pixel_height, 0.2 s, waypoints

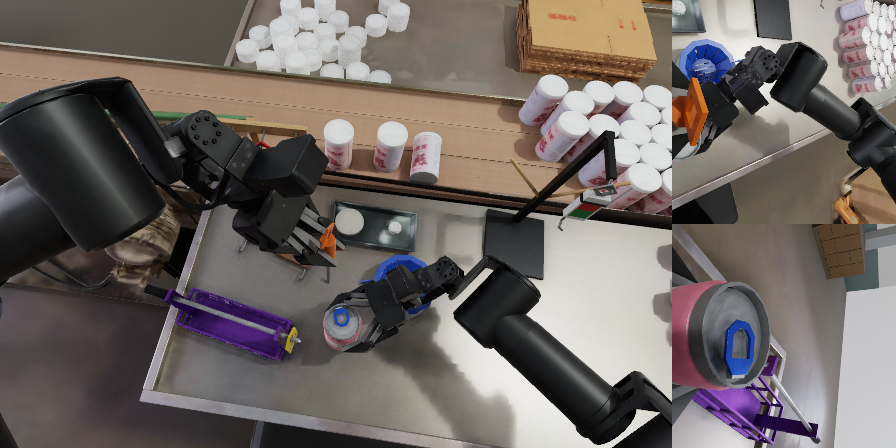R 6 675 112, -86 34 -38, -39 2 92, 63. L -11 445 173, 64 72 -26, -38 0 -93, 18. Camera 785, 0 90 43, 100 0 0

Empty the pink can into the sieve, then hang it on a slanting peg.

R338326111501475500459 L338270350500530501482
